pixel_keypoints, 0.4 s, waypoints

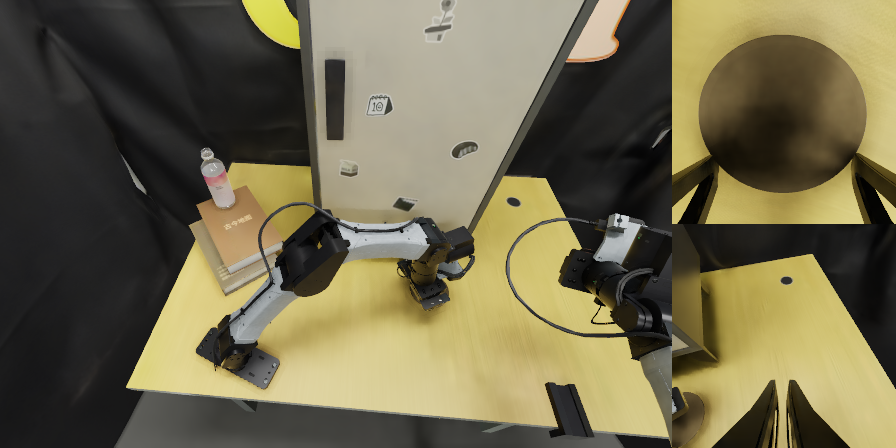R 451 65 582, 27 -24 93, 95 25 -21, 9. L 220 174 809, 15 59 79, 34 72 -60, 93. Camera 781, 0 -64 -77

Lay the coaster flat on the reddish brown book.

R776592500729547501750556499 L587564476595624482575571477
